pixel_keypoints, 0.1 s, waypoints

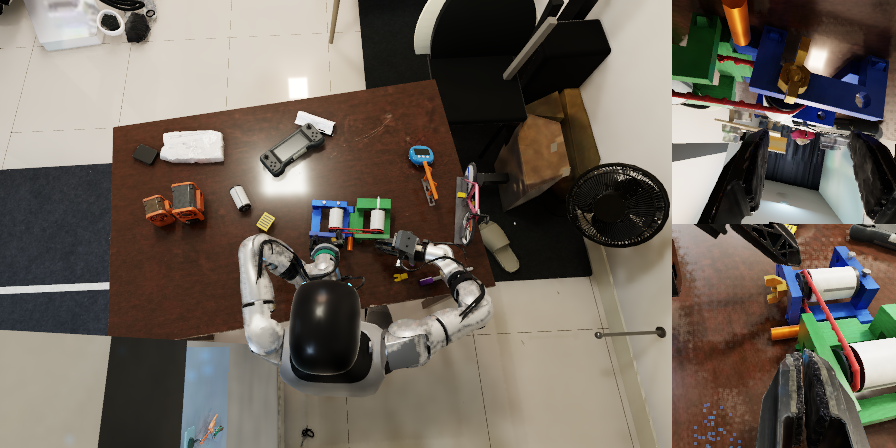R 122 56 1031, -89 -16 42, 30 -91 29, 0. L -25 32 1039, 2 -49 87, -99 12 9, 58. Camera 1078, -1 -31 -95

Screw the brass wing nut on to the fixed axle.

R582551499540539499541530499 L483537496475510504502495491
